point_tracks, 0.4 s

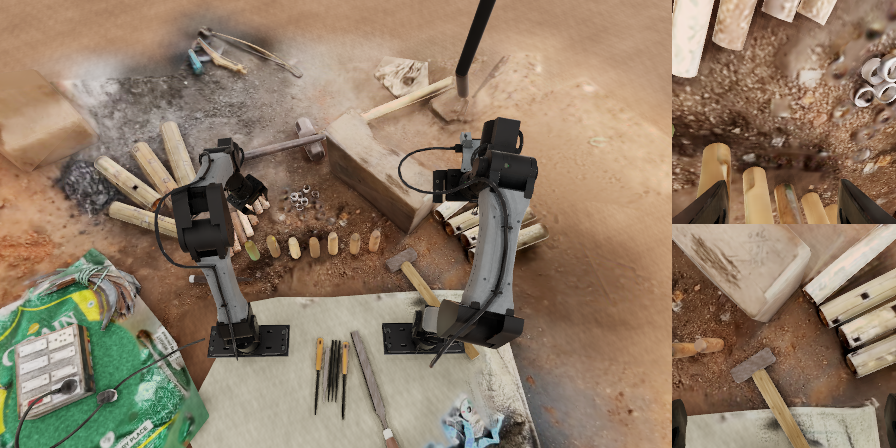R 275 -75 785, 1 2 100, 100 1 -1, 98. L -238 -57 1070, 27 41 87, 62 -77 17, 53. Camera 1064, 0 -46 -89
0: (479.4, 183.3, 0.665)
1: (431.9, 190.2, 0.786)
2: (484.8, 190.8, 0.784)
10: (238.1, 185.6, 0.966)
11: (266.0, 196.4, 1.076)
12: (250.3, 214.5, 1.064)

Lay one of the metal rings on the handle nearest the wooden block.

0: (479.4, 183.3, 0.665)
1: (431.8, 190.1, 0.786)
2: (484.8, 190.7, 0.784)
10: (274.9, 172.5, 0.996)
11: (293.7, 188.5, 1.110)
12: (271.1, 194.3, 1.106)
